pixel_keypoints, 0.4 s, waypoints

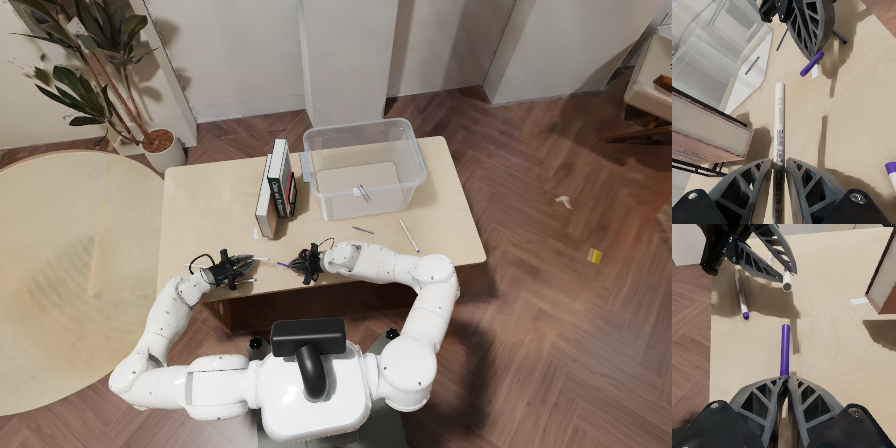R -159 149 1413, -79 16 59, 17 -87 46, 6. L -302 125 1411, 70 -32 64, 13 94 32, 9. Camera 1360, 0 -47 -88

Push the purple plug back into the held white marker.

R477560506449566502451560499 L388571484413557496414549498
